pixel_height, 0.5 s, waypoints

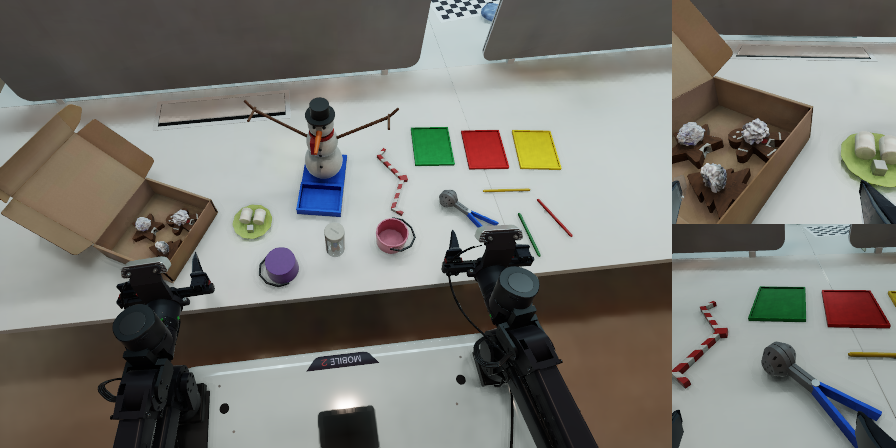R 268 707 372, -7 22 97, 100 2 7, 88. L -335 681 306, -14 20 97, 99 -1 15, 88. Camera 824, -2 87 49, 100 2 0

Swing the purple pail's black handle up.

L190265126480505492484
